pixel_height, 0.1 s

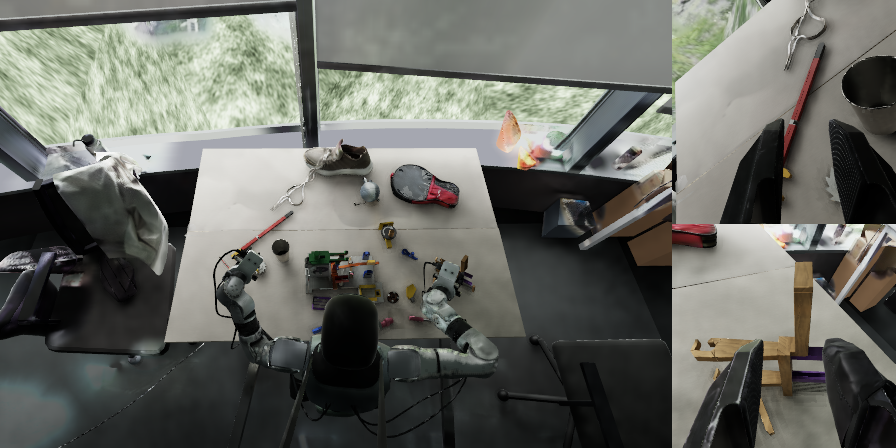R 396 1014 359, 62 35 71, 79 -29 -55, 33. L -233 1000 413, 21 43 88, 78 47 -42, 24. Camera 1154, 2 89 46, 100 -2 0

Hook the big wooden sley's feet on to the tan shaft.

R457275131486511503499 L255253153500500500501
